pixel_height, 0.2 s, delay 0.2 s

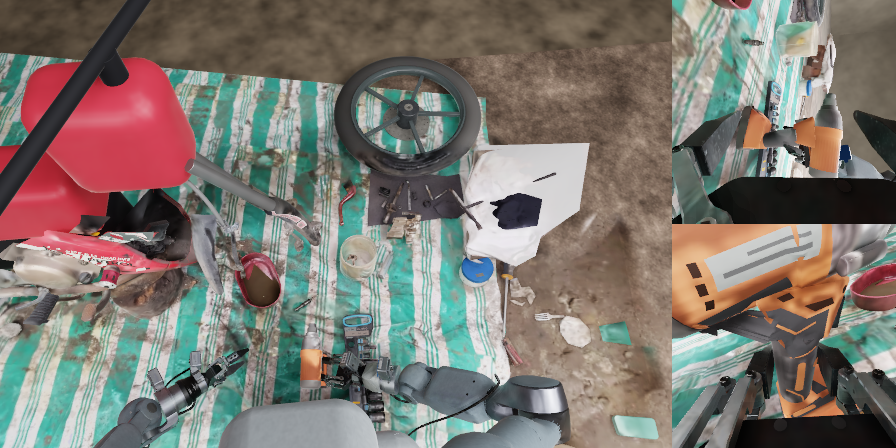R -92 1371 234, -94 30 19, 26 22 94, 39. L -268 1311 254, 76 32 57, 29 -95 14, 101. Camera 1485, -2 90 44, 100 2 0

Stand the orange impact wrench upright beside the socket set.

R313368103500500500461 L246356174500500500500
